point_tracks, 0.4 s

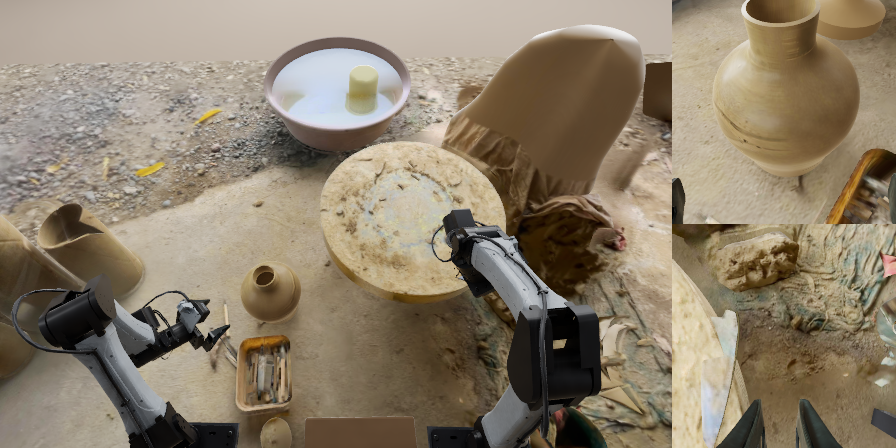R 357 138 861, 52 40 75, 26 77 -59, 18. L -345 260 1027, 63 -28 72, 70 62 -36, 98. Camera 892, 0 -50 -87
0: (473.4, 266.1, 0.771)
1: (481.1, 274.9, 0.873)
2: (489.2, 288.7, 0.850)
10: (175.1, 336.4, 0.940)
11: (227.3, 330.0, 1.006)
12: (203.5, 300.6, 1.049)

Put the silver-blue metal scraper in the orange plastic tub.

0: (450.7, 259.2, 0.808)
1: (465.2, 263.2, 0.907)
2: (471.7, 277.0, 0.887)
10: (175.2, 336.3, 0.941)
11: (227.3, 329.9, 1.006)
12: (203.6, 300.5, 1.049)
